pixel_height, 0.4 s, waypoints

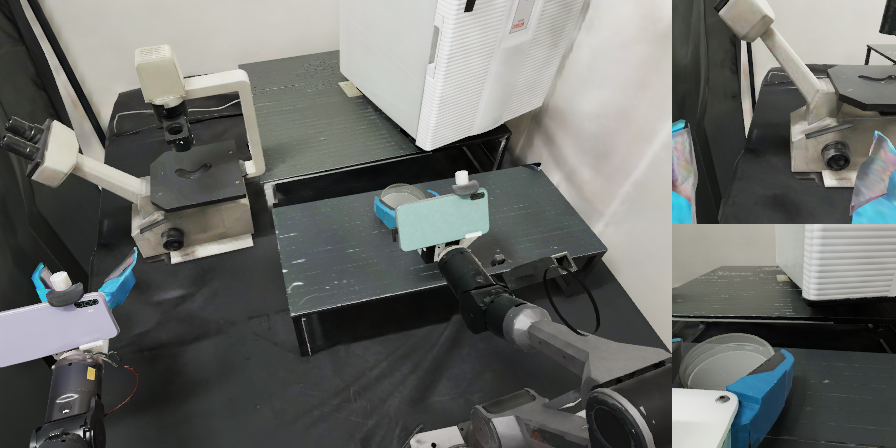R 130 598 593, -23 19 95, 97 1 24, 94. L -408 572 434, -28 7 96, 96 0 28, 109. Camera 776, 0 75 66, 100 1 0

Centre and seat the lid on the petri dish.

R405203174500500500515 L086256213503498500500
